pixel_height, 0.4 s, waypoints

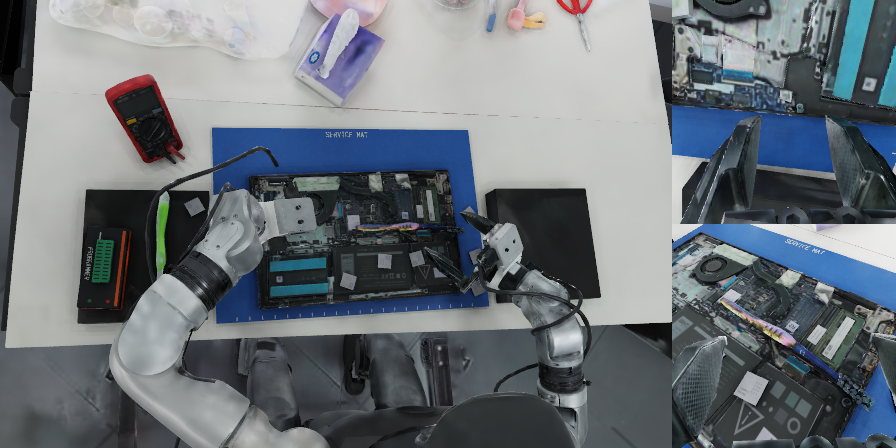R 334 767 154, -63 45 63, 73 8 68, 86. L 40 789 143, 24 97 3, 20 -2 -98, 39. Camera 858, 19 96 20, 98 -19 0

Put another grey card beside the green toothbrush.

R449234091 L351279055500556498501
